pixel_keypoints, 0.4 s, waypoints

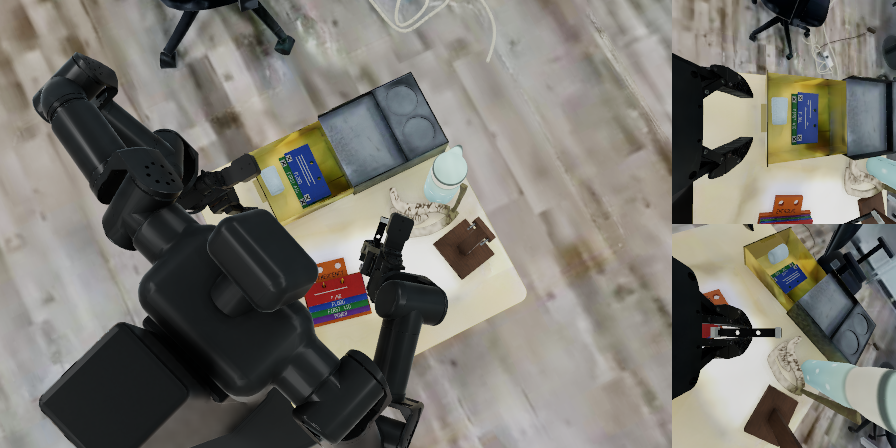R 91 54 1915, -4 -25 97, 95 30 12, 16. L -213 -67 1975, 35 2 94, 44 88 -18, 75. Camera 1981, 0 -20 -98

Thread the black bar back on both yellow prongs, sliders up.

R534559500527531500535537500 L386454500419486500401430501
